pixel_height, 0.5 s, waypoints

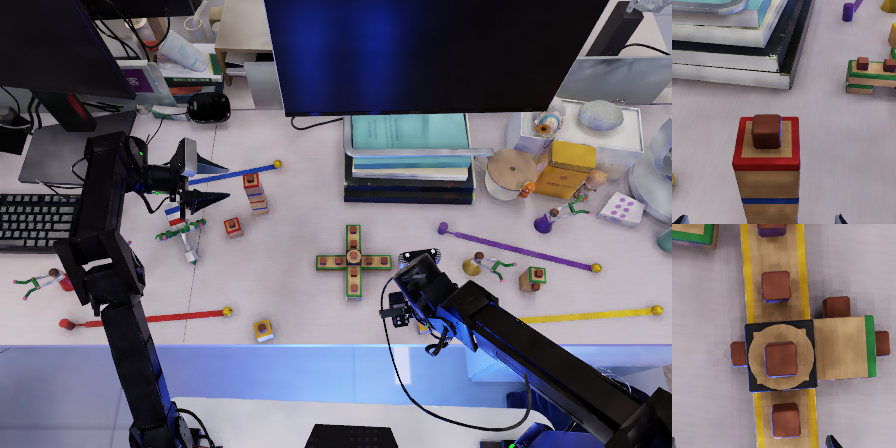R 134 867 244, -5 93 36, 99 -1 15, 54. L -248 814 479, 93 34 14, 14 0 -99, 55. Camera 945, -2 90 43, 100 3 0

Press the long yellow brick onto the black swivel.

R428311071497493500506 L223183131500500500501
